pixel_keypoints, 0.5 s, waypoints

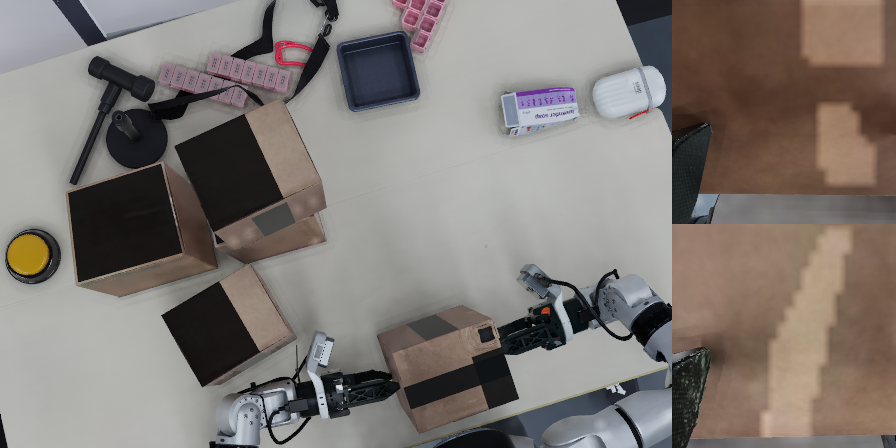R 224 170 1392, -94 35 -3, -3 1 100, 82. L 74 221 1389, 98 -19 7, 7 -1 -100, 82. Camera 1547, 0 -15 -99

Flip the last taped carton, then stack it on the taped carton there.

R741599484673669486651621482 L477742481568727482551674478
